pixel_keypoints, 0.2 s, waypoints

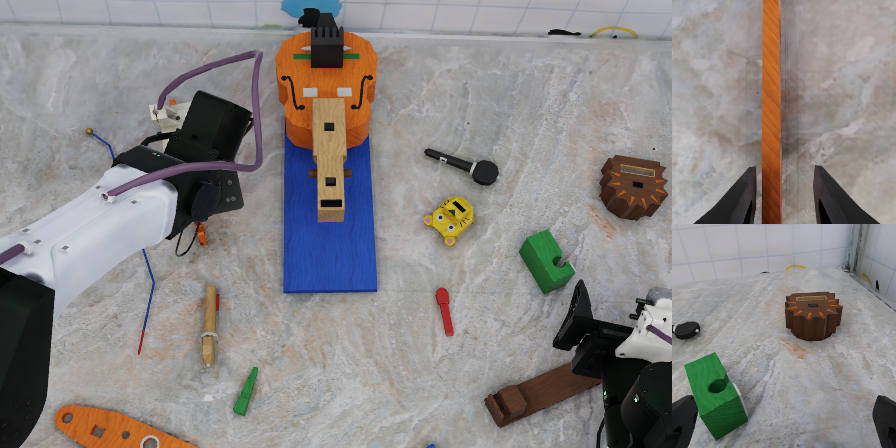R 320 85 818, 17 -73 66, 98 20 -2, 92. L -175 -47 909, -17 -9 98, 97 -21 15, 29. Camera 841, 2 -47 -88

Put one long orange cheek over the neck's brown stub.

L354450537375447532341457533
